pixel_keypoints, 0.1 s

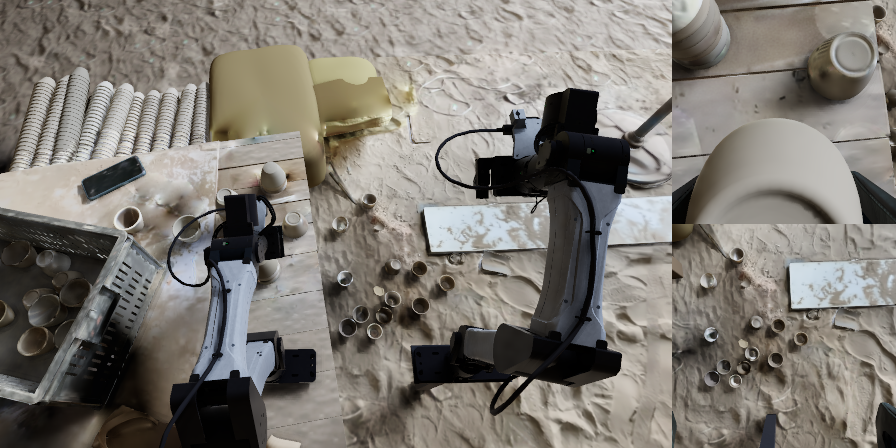R 308 -78 696, 1 -1 100, 100 -2 -1, 98. L -170 38 856, -4 -5 100, 100 -9 3, 69. Camera 892, -2 -47 -88

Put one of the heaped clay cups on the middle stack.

L413546495441533496404539495
